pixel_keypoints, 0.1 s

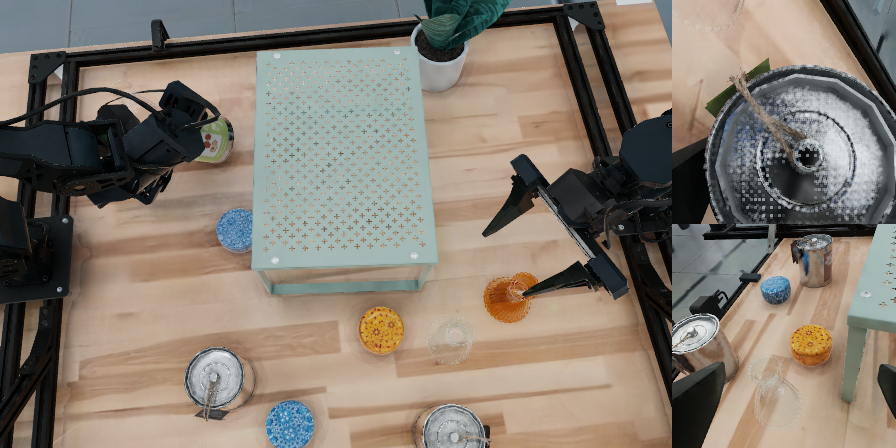R 207 40 623, -78 57 27, -42 -78 46, 80. L -230 -138 804, 16 -44 88, 57 -69 -45, 79. Camera 775, -2 -35 -94

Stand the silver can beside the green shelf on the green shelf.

R770459495700600491652495493 L311404500358342511341386489
